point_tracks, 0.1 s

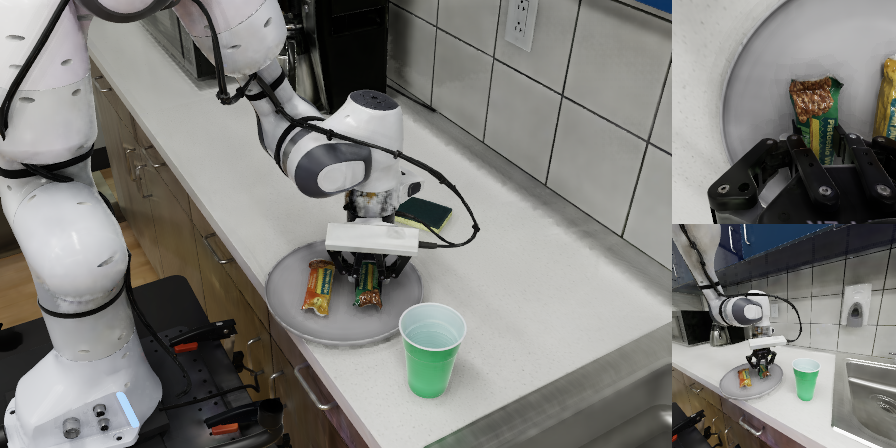R 55 105 1208, 1 81 59, -100 -5 8, 33. Camera 818, -1 -81 -59
0: (370.3, 228.9, 1.137)
1: (384.7, 288.0, 1.205)
2: (353.1, 286.1, 1.210)

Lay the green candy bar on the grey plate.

0: (368.9, 228.2, 1.135)
1: (373.6, 286.8, 1.205)
2: (361.5, 286.0, 1.206)
